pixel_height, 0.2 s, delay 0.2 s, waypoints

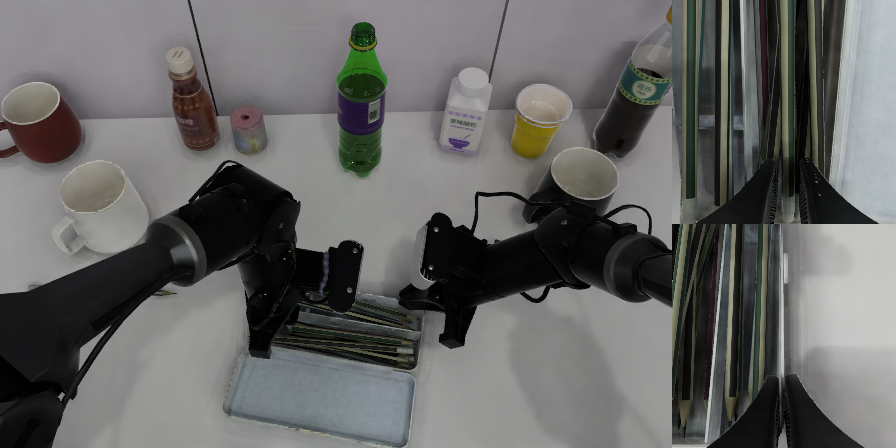R 81 680 337, -65 75 12, 19 0 98, 2. L -69 665 303, 4 100 -2, -16 -2 -99, 11. Camera 713, -1 84 55, 100 1 0

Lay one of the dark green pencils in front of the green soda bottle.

R411298033499500499499 L282322041499500500499
